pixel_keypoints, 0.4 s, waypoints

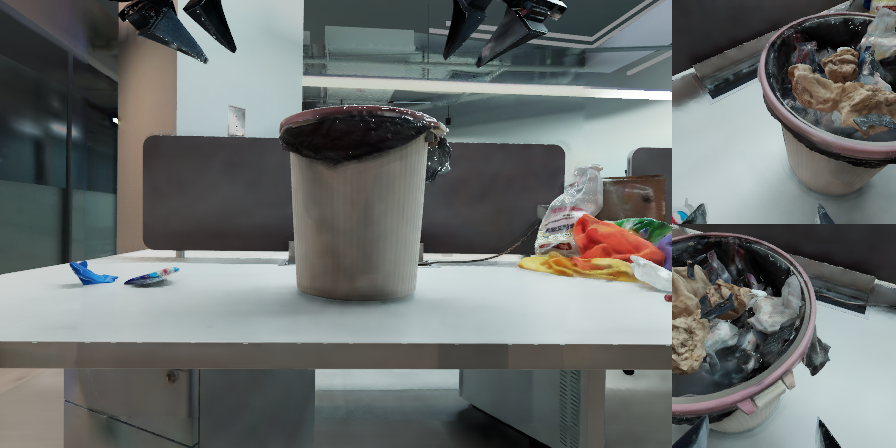R 169 -219 464, -33 50 80, 93 2 38, 51. L -161 -230 472, 47 49 74, 84 1 -54, 53. Camera 112, 2 -100 -1

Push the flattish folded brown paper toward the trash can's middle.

R737109458630227465675245473 L298118501398228498360250503
